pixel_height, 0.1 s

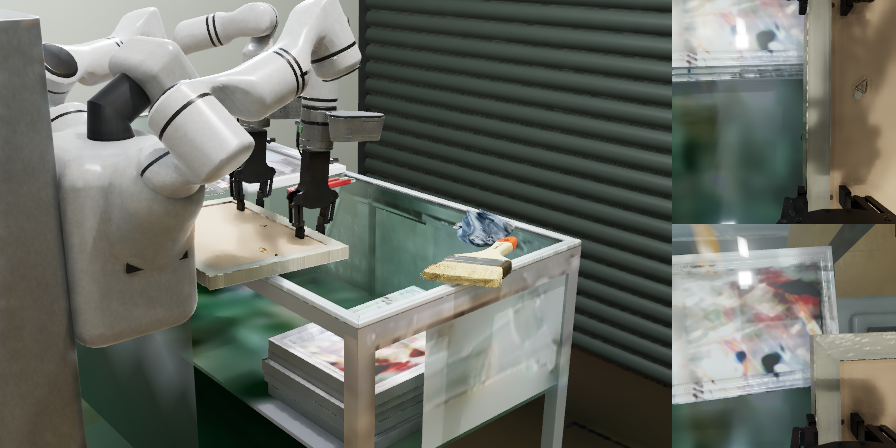R -44 462 1337, -8 100 -6, -80 -10 -60, 37. L -159 462 1490, -8 100 -6, -79 -10 -61, 37. Camera 494, 0 32 95, 100 0 0

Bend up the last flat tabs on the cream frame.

R311229032507499492498 L249203030506501493497
